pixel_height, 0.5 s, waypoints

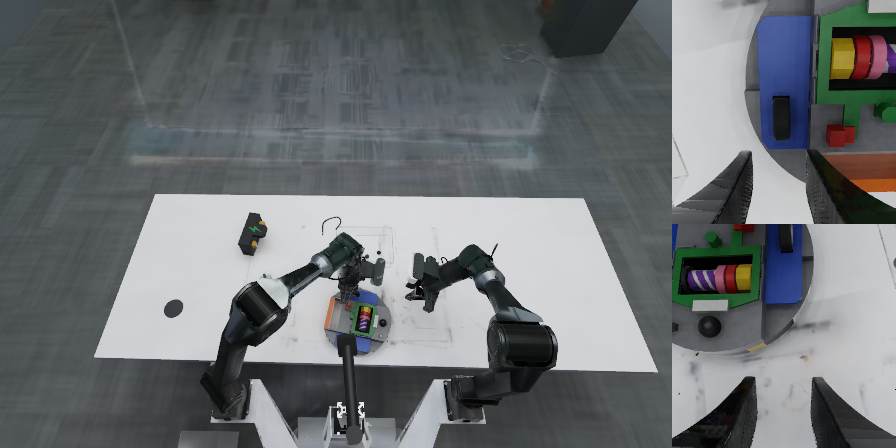R 193 940 366, -54 84 0, 21 13 97, 30. L 24 961 393, 4 100 -2, -21 -1 -98, 30. Camera 1059, -2 85 53, 100 2 0

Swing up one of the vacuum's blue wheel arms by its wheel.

R412291119500500500499 L355291060501501499501
